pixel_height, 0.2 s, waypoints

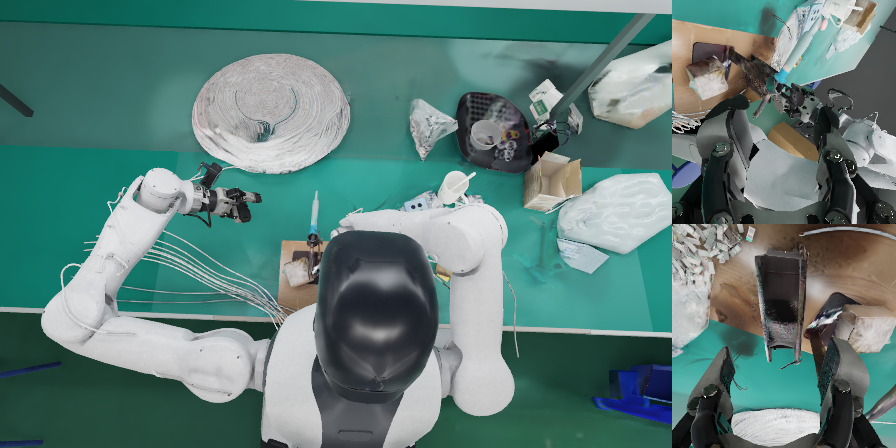R 56 1177 260, 1 100 -5, -91 -1 -40, 79. L -214 1036 388, 77 62 12, 55 -75 37, 52. Camera 1330, 1 95 31, 100 -1 0

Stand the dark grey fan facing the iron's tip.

R360261191501500501501 L253206293500500500499
